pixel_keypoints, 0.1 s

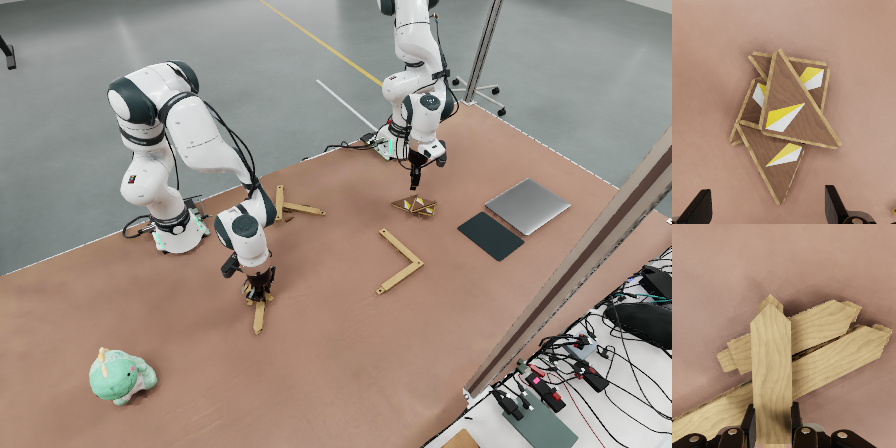R -237 237 1221, -1 66 75, 42 -68 60, 27. L 303 -164 1450, 0 67 75, -14 74 -66, 80. Camera 1104, 1 -67 -75

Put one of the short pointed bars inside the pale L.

R424563474429598483431591470 L581402500576452497576425503
